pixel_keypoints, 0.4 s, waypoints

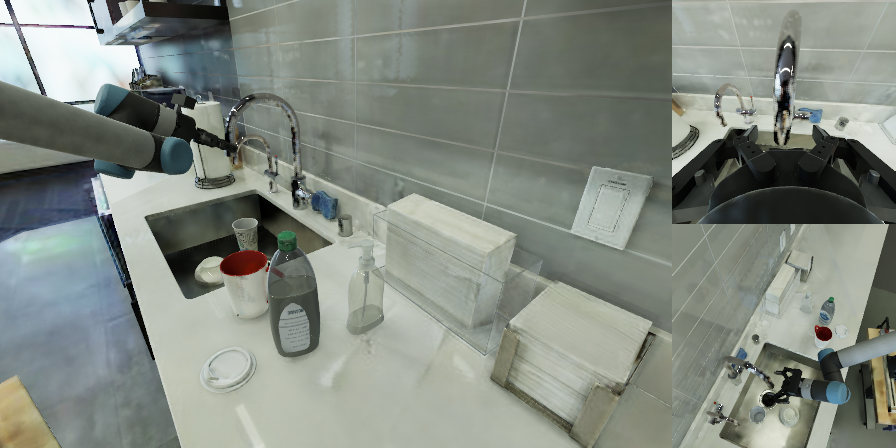R -305 -217 917, 65 17 74, 67 32 -67, 85. Camera 461, -2 -89 -45

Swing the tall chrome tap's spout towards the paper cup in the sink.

R351362503384382505403392499
